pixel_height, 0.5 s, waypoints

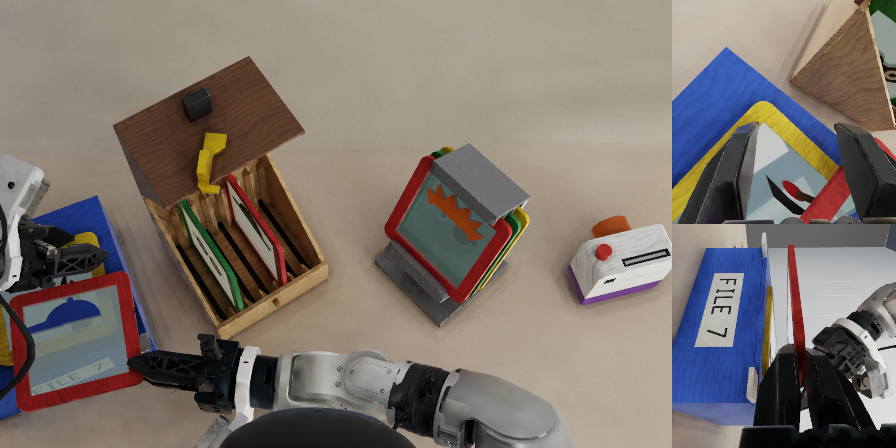R -180 756 234, -99 2 13, -2 -100 1, 5. L -250 751 356, 50 74 45, 83 -26 -49, 45. Camera 859, 1 89 45, 100 -1 0

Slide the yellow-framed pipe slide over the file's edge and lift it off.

R140365109501501502495 L072231111501500502499
